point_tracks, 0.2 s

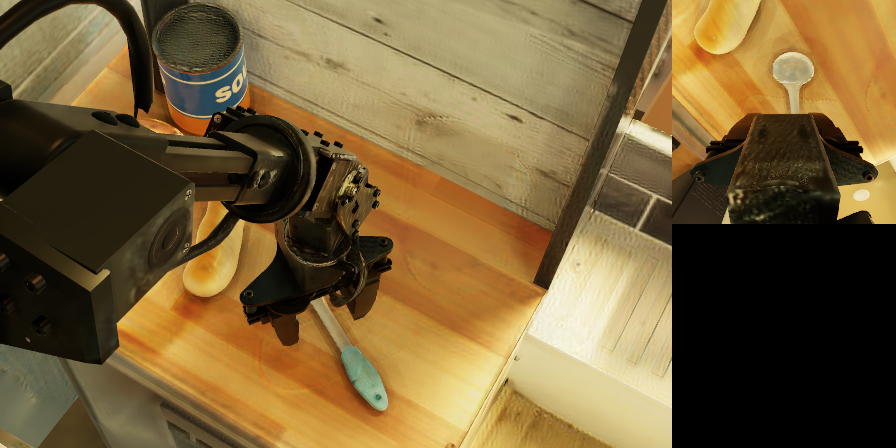R -12 57 666, -1 52 85, 91 -34 22, 42. Camera 645, 0 -50 -87
0: (318.0, 214.2, 0.563)
1: (274.9, 327.2, 0.659)
2: (360.8, 293.2, 0.672)

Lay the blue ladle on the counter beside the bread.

0: (318.9, 161.3, 0.520)
1: (265.4, 290.4, 0.617)
2: (377.4, 245.7, 0.632)
